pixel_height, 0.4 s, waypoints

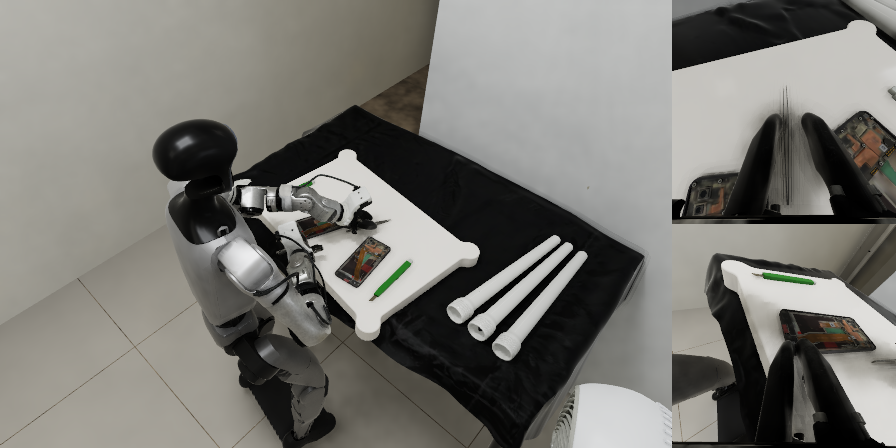R -97 959 842, -8 38 92, 93 -31 20, 0. L 98 951 895, 77 58 27, 33 1 -94, 19. Camera 1015, 0 73 68, 100 0 0

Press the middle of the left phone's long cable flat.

R300240052497501500500 L373219079500500498499
